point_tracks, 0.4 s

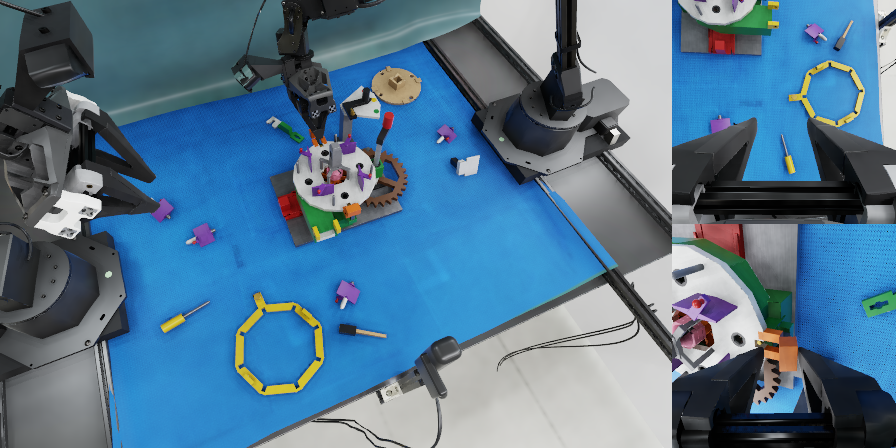R -40 -181 715, 10 72 69, -35 -62 70, 26. L -204 -38 407, 55 29 78, 36 76 -54, 38. Camera 646, 2 -46 -89
0: (304.9, 64.1, 0.633)
1: (318.7, 133.7, 0.699)
2: (311.2, 123.0, 0.731)
10: (9.8, 135.9, 0.313)
11: (149.2, 208.6, 0.391)
12: (144.2, 170.2, 0.422)

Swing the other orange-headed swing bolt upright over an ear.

0: (309.3, 72.7, 0.621)
1: (322.1, 140.7, 0.695)
2: (314.3, 128.1, 0.725)
10: (9.8, 135.9, 0.313)
11: (149.2, 208.9, 0.391)
12: (144.2, 170.0, 0.423)
